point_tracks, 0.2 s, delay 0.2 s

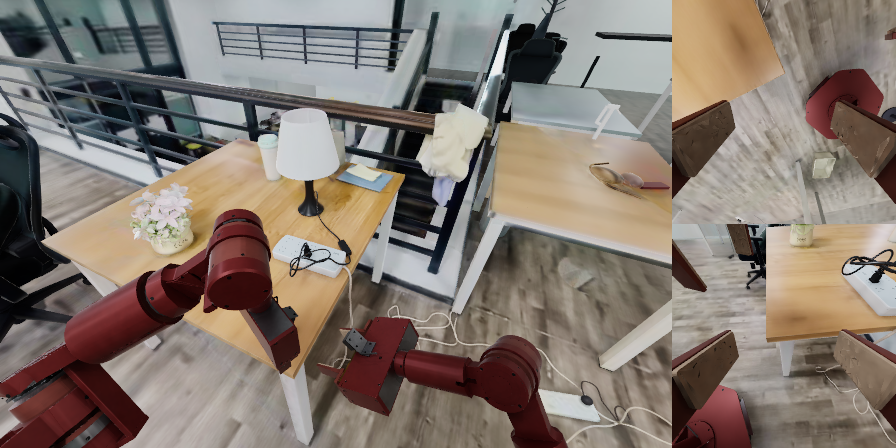R 1 243 525, -71 17 68, 51 -54 67, 74. L -117 230 505, 0 78 63, 64 48 -60, 74. Base. Camera 646, 1 -78 -63
0: (389.4, 361.0, 0.444)
1: (323.2, 372.4, 0.494)
2: (348.3, 330.9, 0.557)
10: (261.7, 310.7, 0.430)
11: (286.2, 368.7, 0.477)
12: (260.6, 330.3, 0.534)
base: (0.000, 0.000, 0.000)

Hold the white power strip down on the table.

0: (389.4, 361.1, 0.444)
1: (323.2, 372.4, 0.494)
2: (348.3, 330.8, 0.557)
10: (261.9, 310.6, 0.430)
11: (286.3, 368.6, 0.478)
12: (260.7, 330.2, 0.534)
base: (0.015, -0.013, 0.015)
